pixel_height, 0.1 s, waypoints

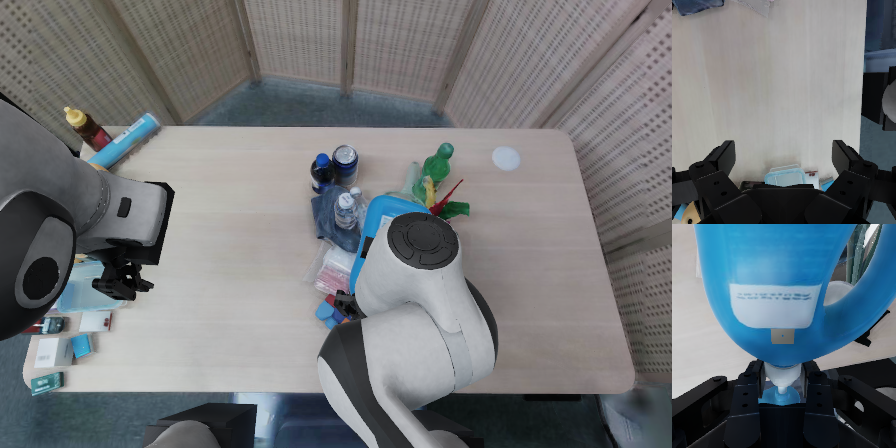R 62 663 68, -8 99 -13, 97 4 -25, 29. L -267 531 148, 1 100 0, -6 0 -100, 85. Camera 839, 1 94 35, 100 -1 0

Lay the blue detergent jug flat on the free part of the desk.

R374320181500501497471
